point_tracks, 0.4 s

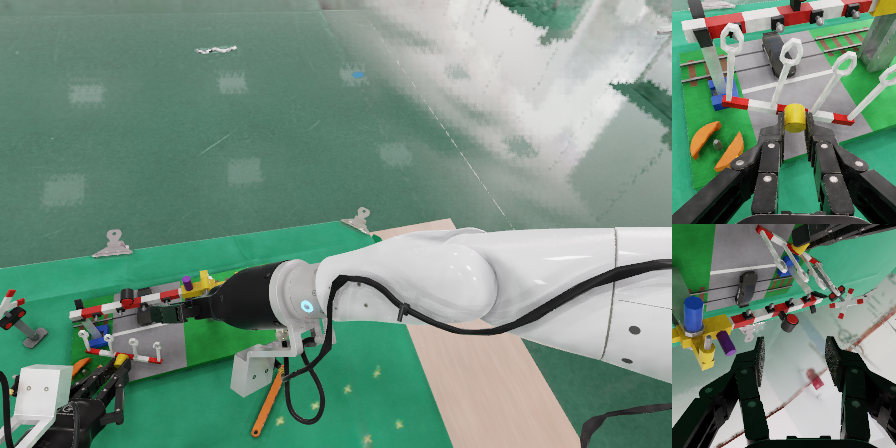R -232 122 575, -80 19 57, -57 6 -82, 50. L -346 228 640, 2 -30 95, 100 5 0, 17. Camera 742, 9 -63 -77
0: (227.8, 302.0, 0.506)
1: (195.2, 303.5, 0.604)
2: (150.8, 314.9, 0.546)
10: (70.0, 425.8, 0.525)
11: (130.4, 367.8, 0.640)
12: (107.4, 366.7, 0.640)

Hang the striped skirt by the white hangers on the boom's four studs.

0: (227.8, 301.9, 0.506)
1: (195.4, 303.5, 0.604)
2: (150.6, 315.0, 0.546)
10: (119.7, 406.3, 0.563)
11: (149.0, 349.2, 0.674)
12: (136.0, 354.0, 0.673)
